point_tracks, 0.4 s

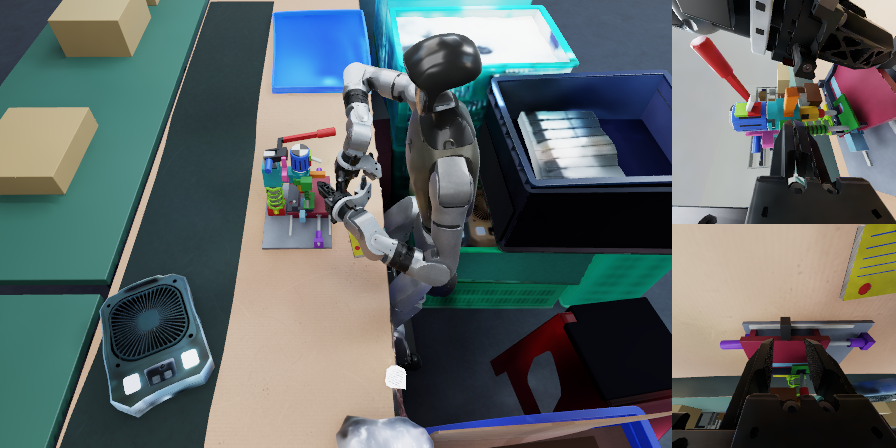R 8 -100 1186, -26 61 75, 1 78 -63, 32. L -35 -95 1087, -57 -58 58, 5 68 73, 0. Camera 948, 0 -61 -79
0: (352.2, 153.6, 1.096)
1: (339.1, 179.4, 1.202)
2: (339.3, 193.7, 1.169)
10: (350.8, 213.1, 1.018)
11: (321.9, 188.0, 1.094)
12: (321.3, 182.0, 1.079)

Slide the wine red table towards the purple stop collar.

0: (352.1, 155.7, 1.097)
1: (339.0, 180.8, 1.205)
2: (339.3, 195.5, 1.171)
10: (350.8, 213.2, 1.018)
11: (321.9, 188.0, 1.094)
12: (321.3, 182.0, 1.079)
